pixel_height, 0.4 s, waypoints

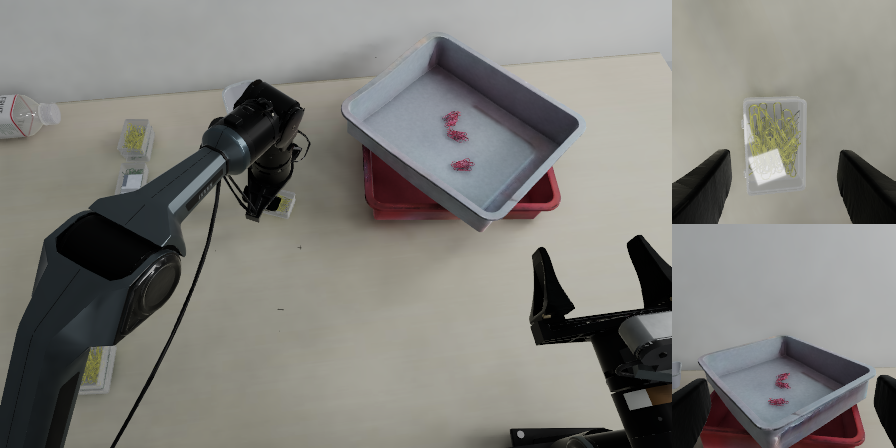R 268 462 223, -14 -3 99, 99 0 14, 100. L -100 663 443, -11 97 20, 29 -16 94, 62. Camera 721, 1 87 49, 100 -1 0

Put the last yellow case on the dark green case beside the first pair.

R591257259500500500500 L274199021496497502501
